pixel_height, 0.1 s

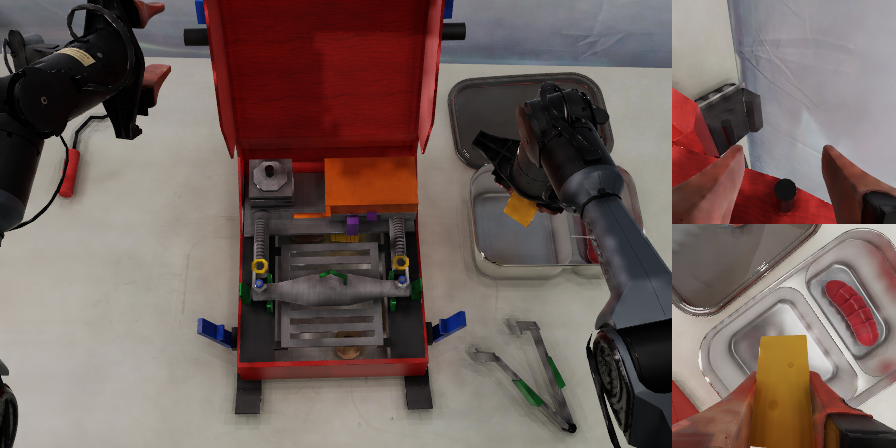R 239 872 469, 12 98 18, 81 1 -59, 33. L -191 676 545, 33 54 78, -3 -82 57, 57. Camera 985, 0 90 44, 100 0 0

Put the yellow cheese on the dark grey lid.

R532186116502495499493 L144041304501499506495
